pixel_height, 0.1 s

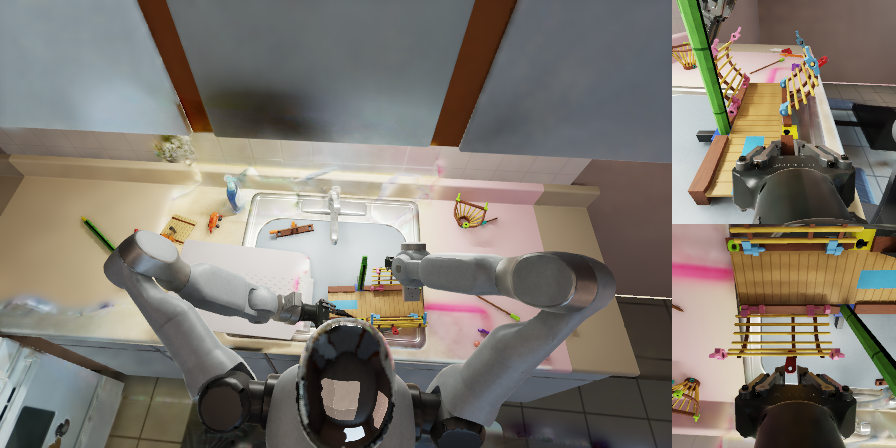R 191 1087 532, -1 88 48, -100 0 -2, 17. L 53 1185 381, 87 50 3, 3 0 -100, 19. Camera 1228, 1 85 52, 100 -1 0

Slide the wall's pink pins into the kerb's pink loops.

R393261142500500500483 L350319043500500500481
